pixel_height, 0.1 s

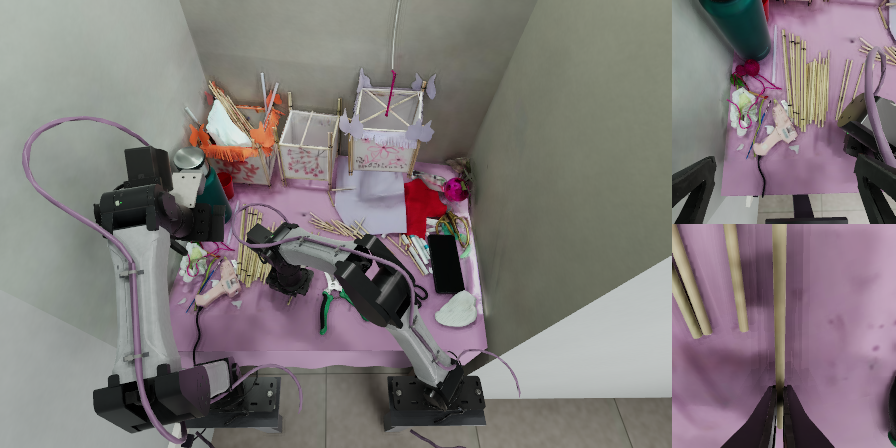R -101 906 360, -1 100 -6, 95 -1 -32, 4. L -268 625 387, -1 89 45, 100 1 -1, 90. Camera 932, 1 85 53, 100 -1 0

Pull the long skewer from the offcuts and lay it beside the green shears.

R292292017502501500496
